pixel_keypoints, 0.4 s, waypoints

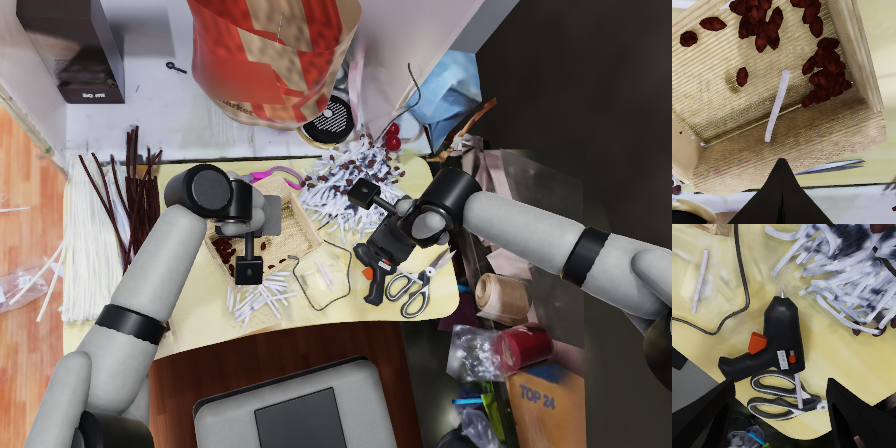R 92 31 745, -24 29 93, 58 -72 38, 59. L -160 -2 721, -26 14 96, -97 -1 -26, 0. Camera 806, 24 -29 -93

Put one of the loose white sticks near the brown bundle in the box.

R576497500537550499561500501 L451488553439504545449505544
